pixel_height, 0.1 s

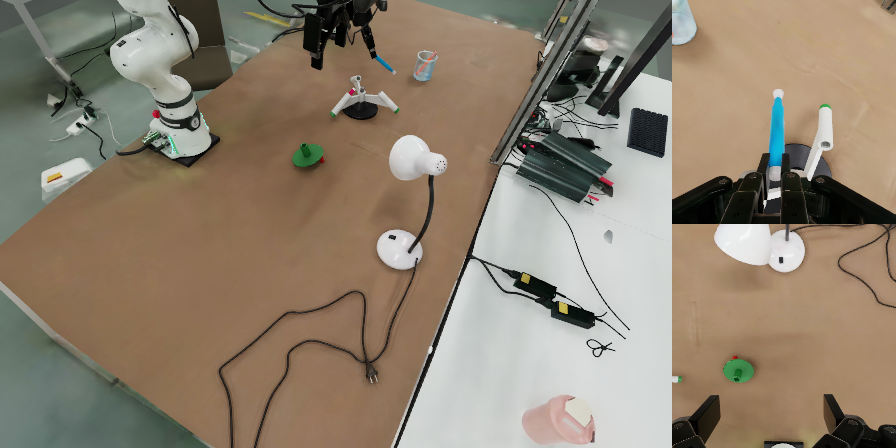R 9 365 677, 0 100 6, -47 5 -88, 88. L 186 682 1310, 44 88 -17, 7 -22 -97, 13. Camera 882, 5 81 59, 100 -7 0

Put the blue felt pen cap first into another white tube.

L360059190512525483487
